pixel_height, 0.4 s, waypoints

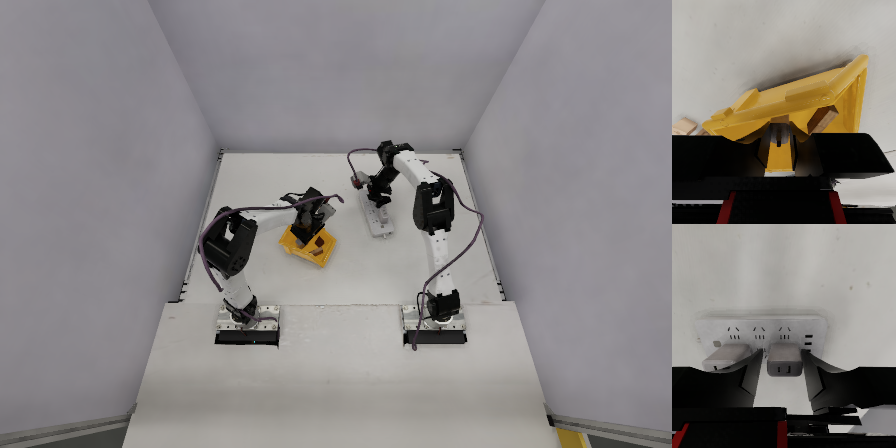R 164 917 636, -43 90 -10, -22 0 97, 63. L -121 927 465, 8 97 23, 72 10 -69, 29. Camera 974, 0 87 49, 100 0 0

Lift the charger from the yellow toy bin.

R378193095504501501501 L303236067500500500471
